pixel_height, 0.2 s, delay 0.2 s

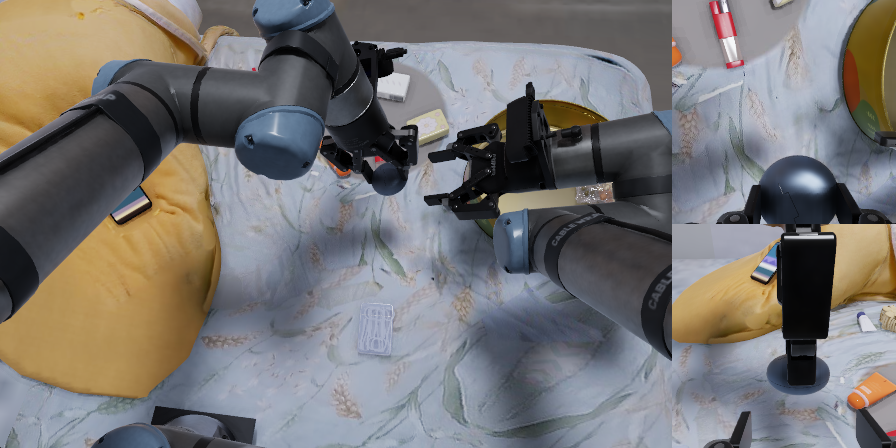R 103 597 351, -87 47 15, 17 0 99, 72. L 39 598 363, 34 94 -6, 93 -34 -16, 53. Camera 802, -6 90 42, 100 6 0

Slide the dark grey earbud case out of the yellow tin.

R395184179499500499501 L387174203500500500460
